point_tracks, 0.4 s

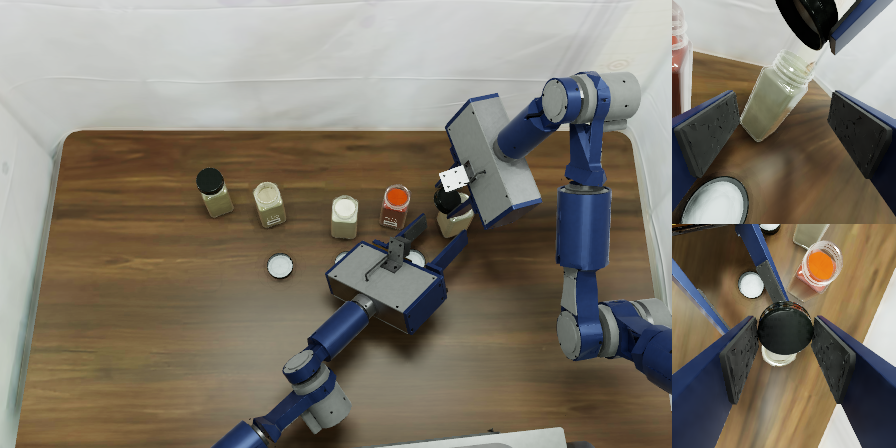R 168 -39 1139, -26 32 91, -32 -92 23, 40. L 157 13 1185, 67 -58 47, 71 31 -63, 69. Camera 1205, 0 -32 -95
0: (488.1, 165.3, 1.029)
1: (459.4, 216.4, 1.132)
2: (444.9, 178.4, 1.146)
10: (389.6, 281.5, 1.128)
11: (464.0, 242.4, 1.157)
12: (417.1, 223.6, 1.212)

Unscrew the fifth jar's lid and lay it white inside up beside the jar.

0: (498.4, 170.4, 1.034)
1: (448.3, 206.3, 1.133)
2: (445.5, 193.2, 1.138)
10: (375.3, 287.5, 1.123)
11: (450.8, 243.1, 1.133)
12: (415.3, 233.2, 1.200)
